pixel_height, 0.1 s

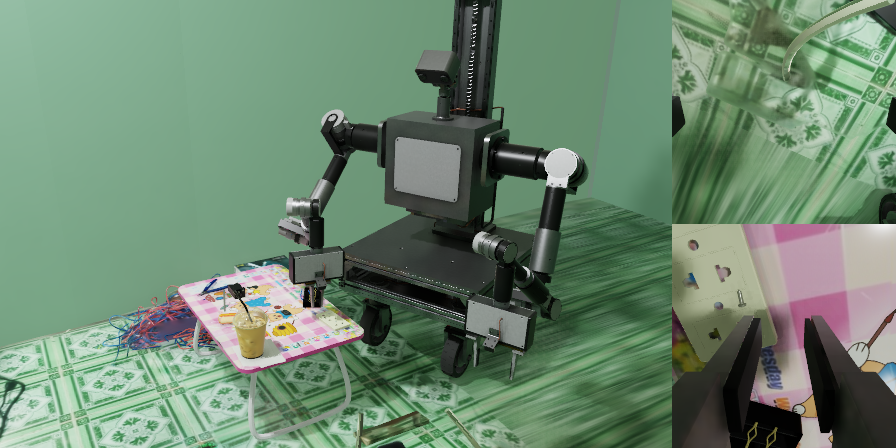R -56 820 1576, -1 100 0, -94 -1 -33, 17. L 376 811 1230, -2 100 -4, -80 0 60, 82. Base. Camera 882, 0 34 94, 100 0 0

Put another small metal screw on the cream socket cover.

R317303062500501500501 L494367071500500500500 B500500500
